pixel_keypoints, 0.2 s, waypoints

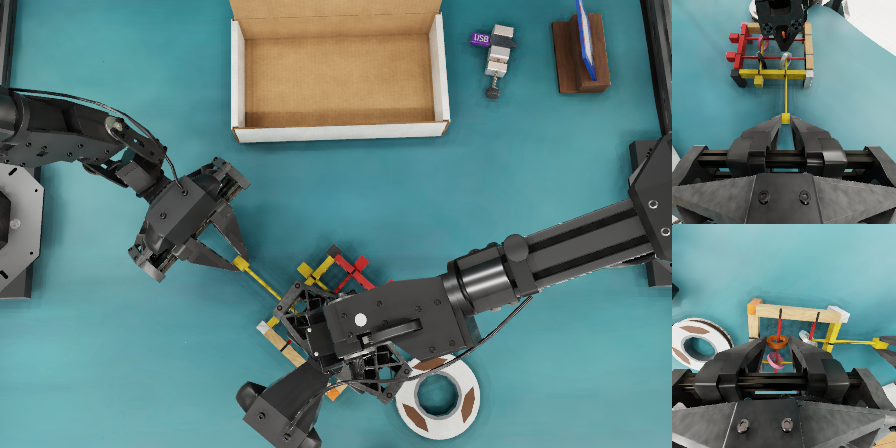R 2 142 712, -4 28 96, -79 -60 14, 31. L -122 41 735, 58 62 54, -65 74 -15, 11. Camera 766, 0 -21 -98

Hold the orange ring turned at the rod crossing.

R501668493506690497490681490 L328457499394560500405543498
